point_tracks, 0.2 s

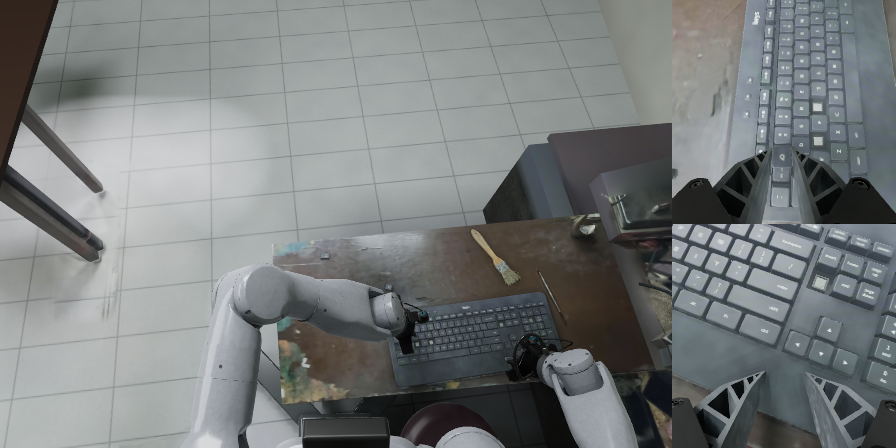R 460 345 1193, -18 10 98, 88 -43 20, 29. L 191 270 1188, 42 29 86, 19 90 -39, 15. Camera 1251, 1 -40 -91
0: (541.1, 365.8, 1.075)
1: (505.1, 361.1, 1.187)
2: (520.2, 351.9, 1.198)
10: (395.6, 323.7, 1.084)
11: (411.5, 335.0, 1.181)
12: (408.1, 321.5, 1.195)

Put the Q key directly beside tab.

0: (541.1, 365.8, 1.075)
1: (504.9, 361.2, 1.187)
2: (520.4, 351.8, 1.198)
10: (394.1, 329.3, 1.080)
11: (409.2, 341.0, 1.177)
12: (406.8, 328.9, 1.189)
